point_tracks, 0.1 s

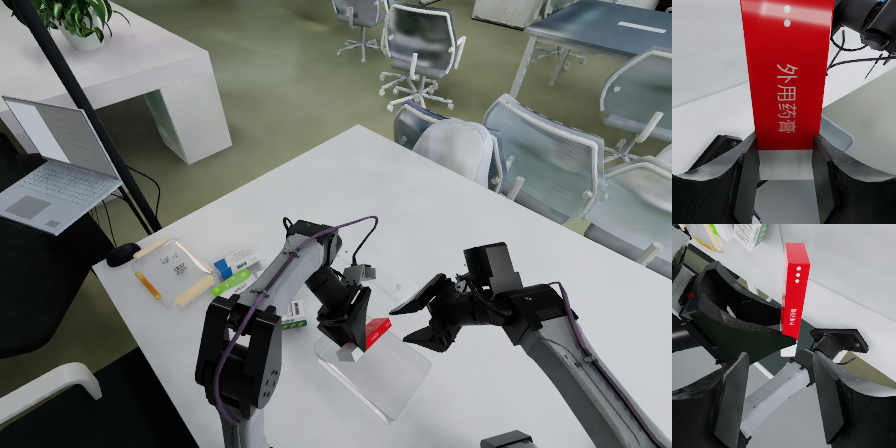R 130 189 656, -63 26 74, 44 90 6, 53. L 37 238 685, 59 77 26, 66 -26 -71, 39. Camera 837, -1 -70 -72
0: (460.2, 319.8, 0.567)
1: (395.8, 306.1, 0.653)
2: (412.3, 339.8, 0.658)
10: (318.5, 301.2, 0.654)
11: (365.4, 343.6, 0.664)
12: (344.8, 344.0, 0.706)

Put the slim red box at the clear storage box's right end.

0: (460.3, 320.3, 0.566)
1: (395.6, 306.5, 0.652)
2: (411.8, 340.0, 0.657)
10: (317.8, 300.4, 0.637)
11: (366.7, 341.1, 0.651)
12: (348.5, 341.4, 0.690)
